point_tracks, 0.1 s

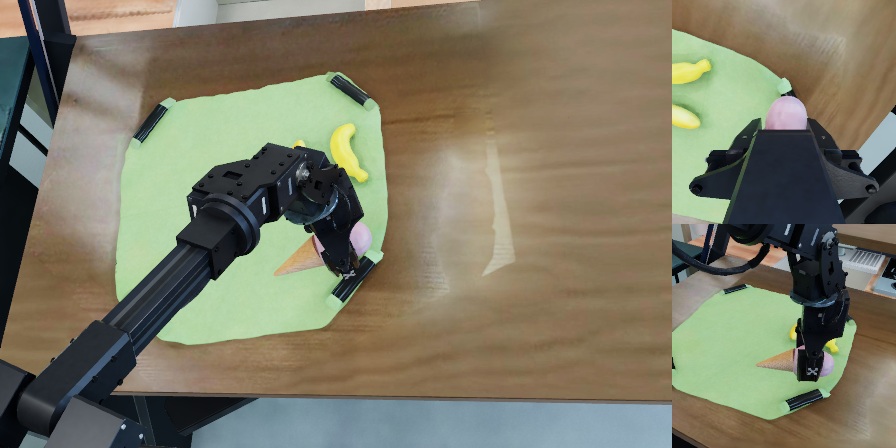R -1 18 739, 20 42 89, 37 80 -46, 42. Camera 730, -21 -41 -89
0: (304.8, 184.3, 0.633)
1: (322.9, 217.2, 0.754)
2: (347.2, 270.8, 0.725)

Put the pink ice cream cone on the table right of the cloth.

0: (349.4, 203.1, 0.621)
1: (365.6, 236.6, 0.739)
2: (381.2, 285.2, 0.715)
